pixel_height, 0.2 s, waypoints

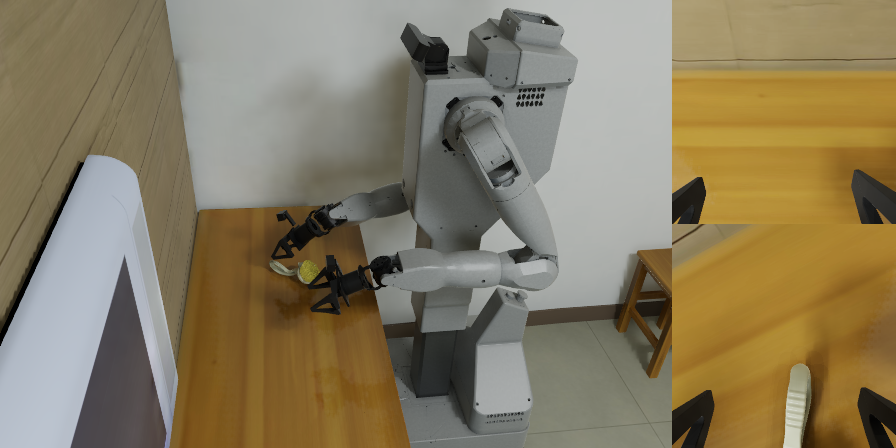R -185 1257 1678, -76 65 3, 27 27 92, 89. L -63 1164 1340, -92 37 -10, -11 -1 99, 89. Camera 1343, 0 56 83, 100 0 0

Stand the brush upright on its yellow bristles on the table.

R280251085500500500500
